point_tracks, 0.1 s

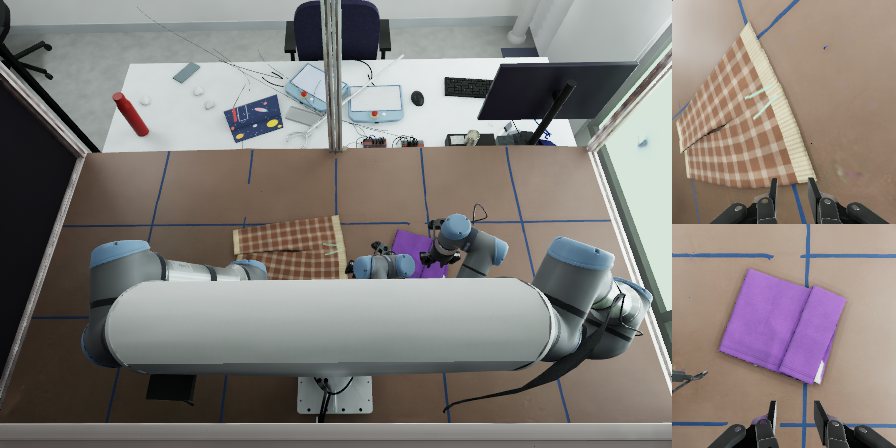R 356 146 1435, 2 44 90, 100 -1 -2, 44. L 59 190 1541, -52 18 83, 77 51 37, 35. Camera 1544, -2 -44 -90
0: (442.2, 251.7, 1.327)
1: (425.9, 264.5, 1.435)
2: (443.8, 264.4, 1.434)
10: (369.6, 270.5, 1.441)
11: (356.6, 276.4, 1.551)
12: (345.7, 269.8, 1.530)

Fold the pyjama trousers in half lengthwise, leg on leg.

0: (442.3, 251.8, 1.327)
1: (425.9, 264.5, 1.435)
2: (443.9, 264.4, 1.434)
10: (363.5, 264.1, 1.389)
11: (355.2, 272.8, 1.502)
12: (342.7, 266.2, 1.488)
